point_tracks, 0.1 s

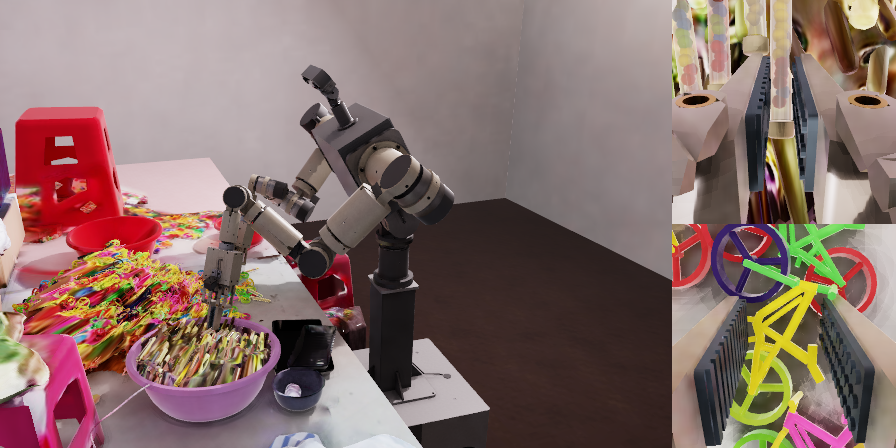R -350 166 2089, -26 96 5, -75 -23 62, 28. L -299 241 1550, -17 98 2, -87 -16 46, 8. Base. Camera 898, 0 -94 -34
0: (238.8, 239.3, 2.083)
1: (234.3, 276.5, 2.074)
2: (224.9, 272.4, 2.104)
10: (221.6, 274.6, 1.547)
11: (208.9, 321.5, 1.557)
12: (217.9, 324.2, 1.544)
base: (0.000, 0.000, 0.000)

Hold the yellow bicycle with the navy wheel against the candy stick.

0: (240.2, 234.5, 2.079)
1: (232.9, 270.6, 2.079)
2: (228.9, 268.8, 2.091)
10: (224.5, 265.6, 1.546)
11: (211.9, 312.8, 1.552)
12: (218.2, 314.8, 1.543)
base: (0.000, 0.000, -0.001)
